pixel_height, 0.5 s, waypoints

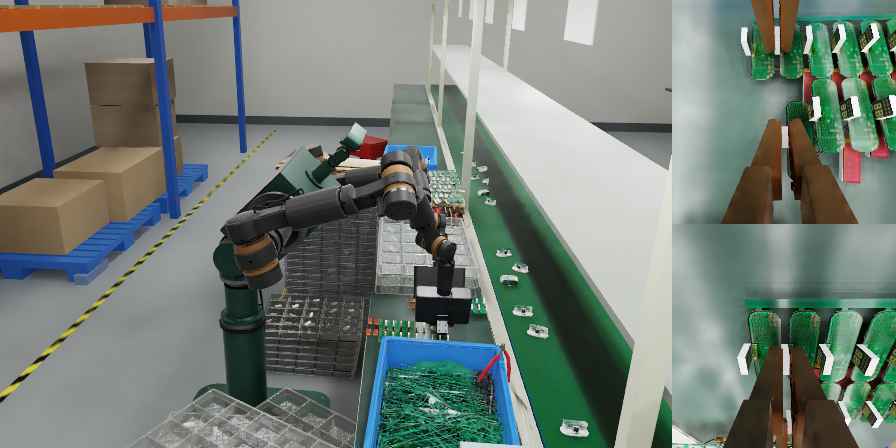R 282 839 1424, 3 98 21, -99 1 11, 3. L 286 831 1493, -6 87 -50, -99 0 11, 3. Base. Camera 865, 0 34 94, 100 0 0

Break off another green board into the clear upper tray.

R440335026500500500497 L440305072499500500497 B500500500
